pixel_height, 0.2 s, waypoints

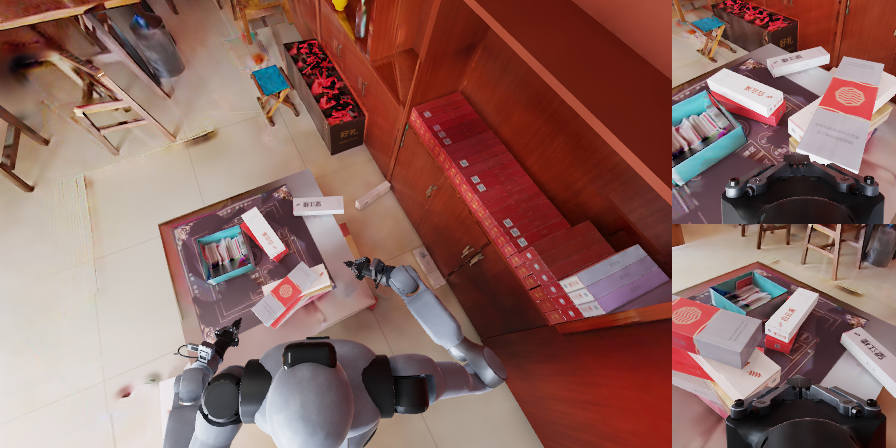R 37 1215 391, -67 62 41, 44 -11 89, 0. L -358 1221 171, 24 64 73, 95 1 -32, 0. Camera 1551, 0 91 42, 100 0 0

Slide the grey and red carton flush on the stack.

R338261328500486498500 L242321323498502500500
